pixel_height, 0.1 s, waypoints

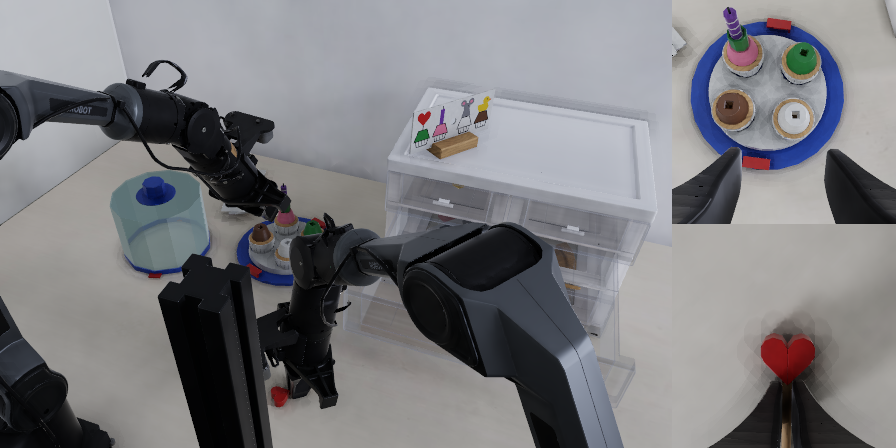R -51 644 458, -16 98 -7, -39 0 92, 4. L -116 504 675, 27 87 42, 84 0 -54, 43. Camera 657, 0 62 78, 100 0 0

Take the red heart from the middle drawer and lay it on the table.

R298387014501501500496 L258207152500500500501
